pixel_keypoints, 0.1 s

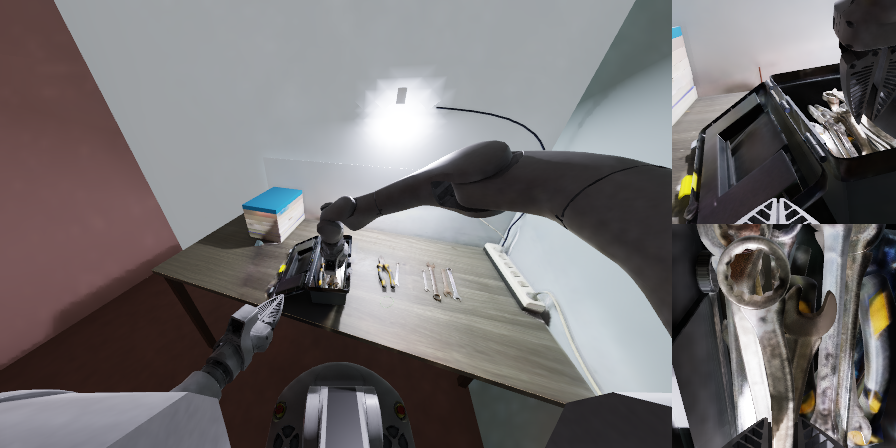R -1 179 803, 4 56 83, -99 -7 10, 13. L -180 244 609, 25 -23 94, 94 27 -18, 0. Base. Camera 652, 1 -86 -51

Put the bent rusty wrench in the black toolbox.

R498547503505564502495563504 L421654500448614500442611500 B500500500
